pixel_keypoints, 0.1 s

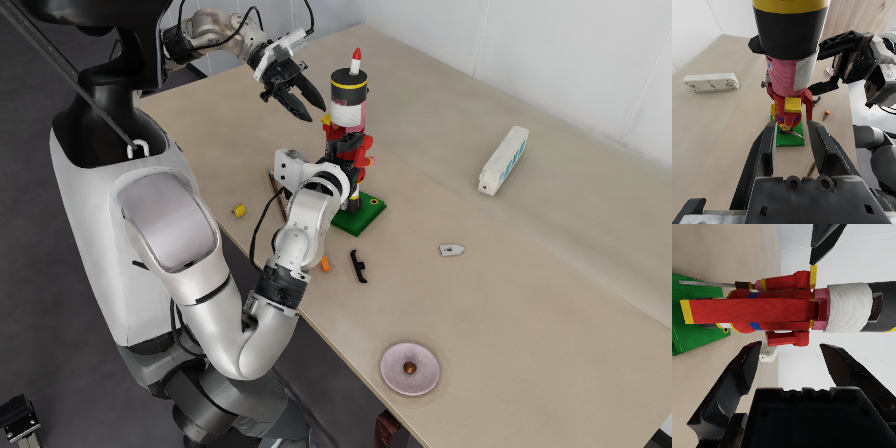R 29 -104 784, 39 -49 78, 12 -81 -57, 69. L -36 -187 834, 70 71 -2, -60 58 -55, 33. Camera 624, 0 -73 -69

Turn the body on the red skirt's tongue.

R486453497514441500522361497 L427253500466340498488316501
